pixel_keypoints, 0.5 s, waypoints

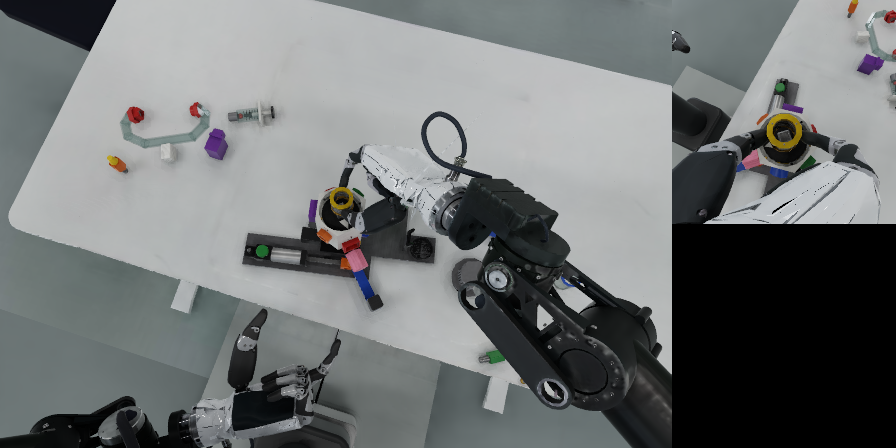R 9 -31 577, -63 30 71, -12 -95 29, 26, tips -1 104 196, -2 162 205, -11 117 143, -31 122 144, -48 129 144. L -44 138 579, 40 -91 6, 89 40 20, 91, tips 25 76 196, 26 189 207, 31 119 145, 50 121 142, 66 128 140. Camera 760, -2 -27 -96

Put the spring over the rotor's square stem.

R576414517507479521504457507t500500500i500500500 L426796501506687501423638500t500500500i500500500r500500500
